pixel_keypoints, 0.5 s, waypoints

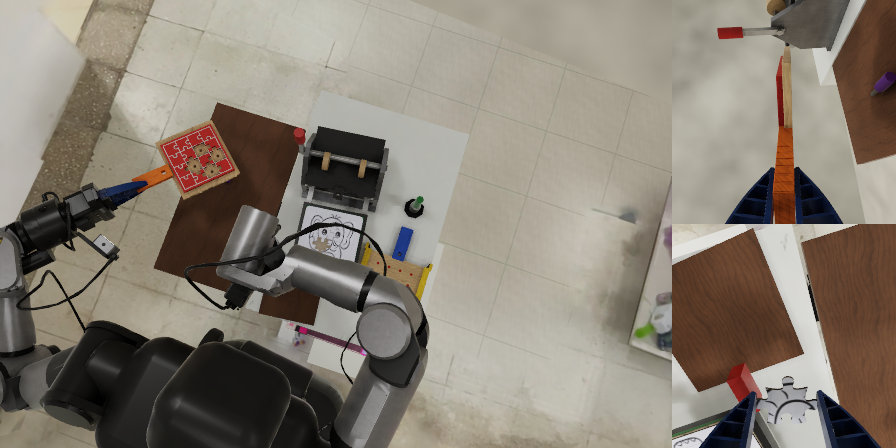R -137 81 1146, 0 17 98, -83 -54 10, 39. L -403 -80 1107, 87 -43 25, -15 25 96, 12. Camera 1245, 0 -18 -98

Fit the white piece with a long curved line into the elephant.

R462528505478547505454534503 L249479500307445495306439505
